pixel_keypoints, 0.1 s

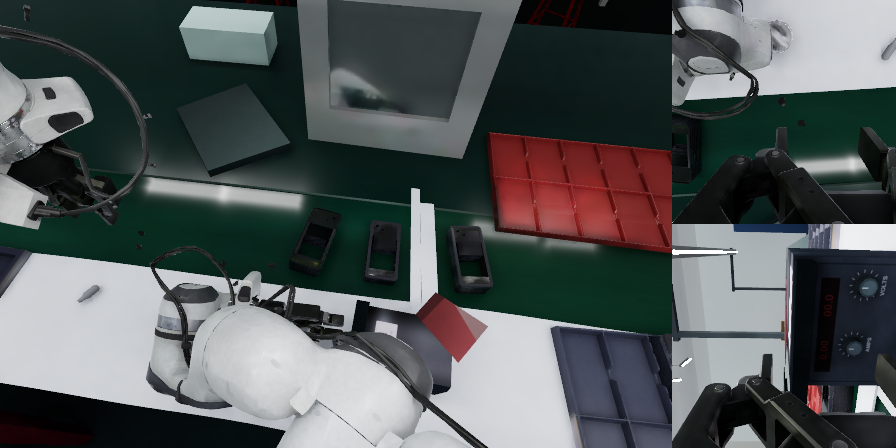R 10 203 743, 99 11 -6, -1 56 83, 77. L -366 -16 580, 0 50 87, -98 -18 10, 55. Camera 849, 0 -55 -83

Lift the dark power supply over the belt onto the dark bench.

R445641512506639507505665513 L210408502242479501284490500
